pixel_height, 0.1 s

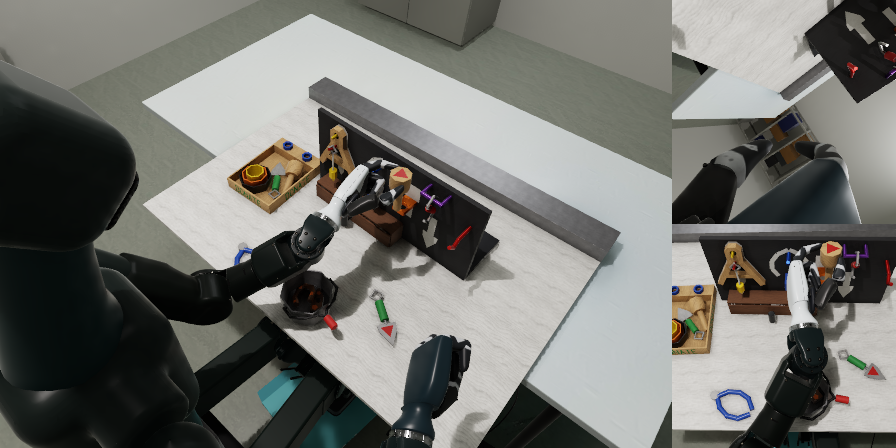R 185 687 307, 66 46 60, -35 -52 78, 21, tips -7 72 199, 0 111 197, -12 80 139, -35 88 135, -57 99 133. L 128 663 659, 96 -27 -8, 7 -2 100, 42, tips -17 75 181, -7 169 173, 5 111 123, 28 117 119, 51 127 115. Camera 942, 0 77 63, 100 0 0

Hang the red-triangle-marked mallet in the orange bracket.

R457350258501500500505t500500500i500499500r500500500 L404176280498496500458i500500500
